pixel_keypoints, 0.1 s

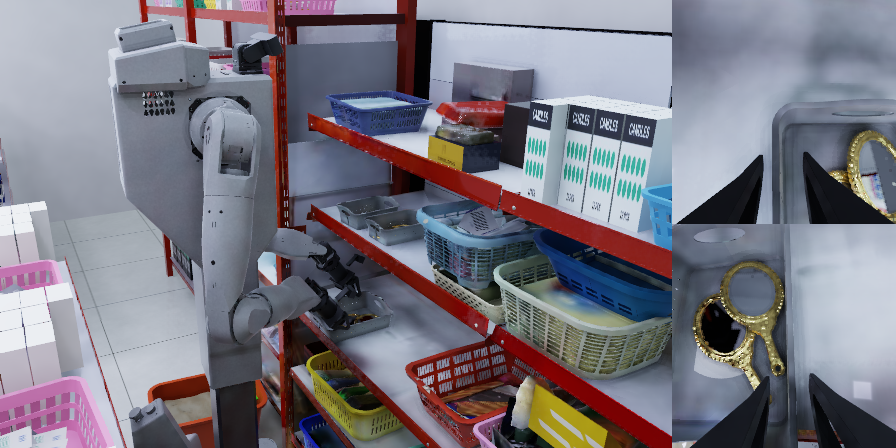R 26 323 2002, 53 56 64, 46 44 -77, 32. L 71 246 2214, 58 71 41, 44 14 -88, 32. Camera 1050, 0 -94 -34

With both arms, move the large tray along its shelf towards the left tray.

R488614492503632494513648490 L495563496519598494511592498
